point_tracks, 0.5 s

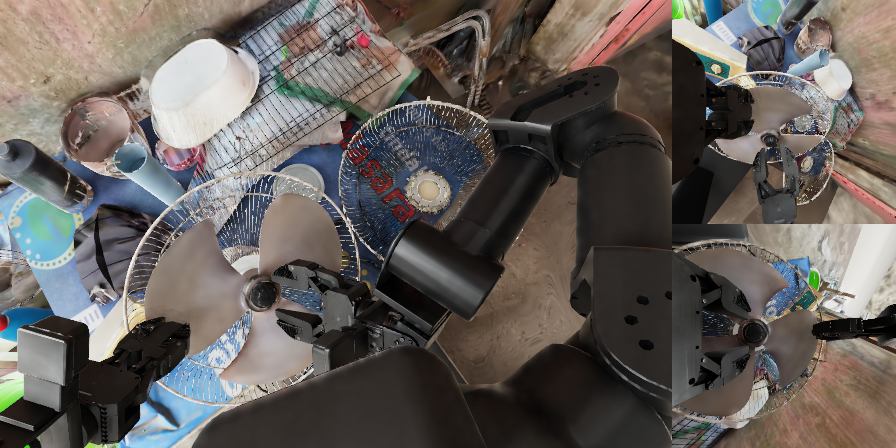R -96 118 614, -83 -6 55, -6 -97 -21, 51. L -233 151 527, 18 -29 94, 97 21 -12, 0. Camera 793, 1 -30 -95
0: (338.6, 309.5, 0.548)
1: (280.0, 315.4, 0.621)
2: (275.8, 275.3, 0.606)
10: (108.2, 390.7, 0.414)
11: (178.4, 332.1, 0.526)
12: (165.5, 328.7, 0.528)

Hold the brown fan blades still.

0: (331.4, 309.8, 0.548)
1: (273.5, 315.8, 0.621)
2: (269.2, 275.5, 0.606)
10: (108.2, 388.9, 0.418)
11: (177.8, 331.2, 0.530)
12: (164.9, 327.8, 0.532)
